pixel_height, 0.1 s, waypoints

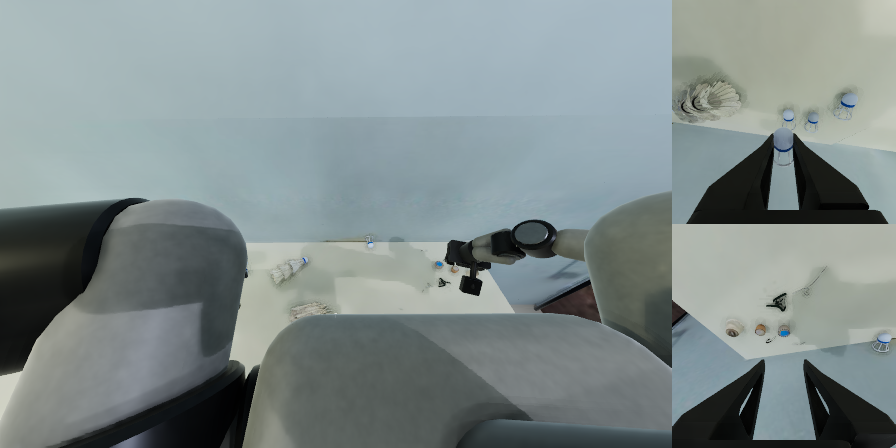R 380 521 341, 10 93 36, -96 0 27, 47. L -325 550 310, -13 91 39, -95 1 -32, 21. Base. Camera 655, -1 71 70, 100 1 0

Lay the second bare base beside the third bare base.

R455261134499500501501 L223282083500500500496 B500500500
